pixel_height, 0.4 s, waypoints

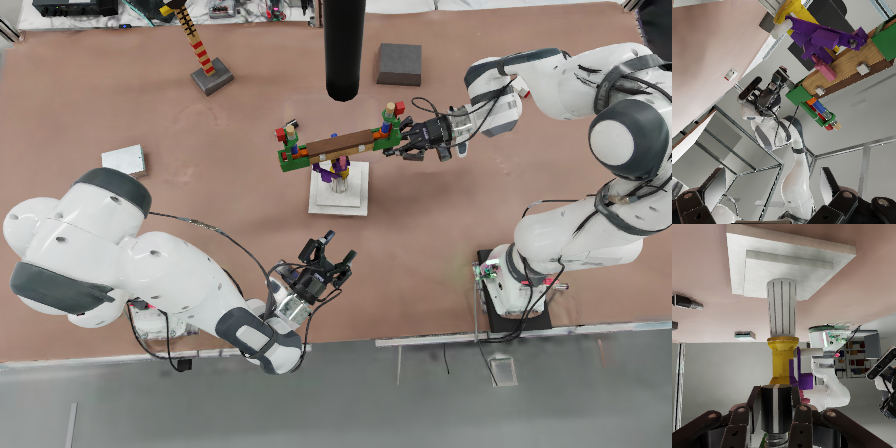R 144 952 512, -94 26 -22, 23 1 -97, 28. L 17 903 229, 63 -11 77, -60 -70 39, 84. Camera 1164, 0 96 29, 100 0 0

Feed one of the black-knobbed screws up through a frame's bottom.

R386142213500486499473 L344241262500500500500
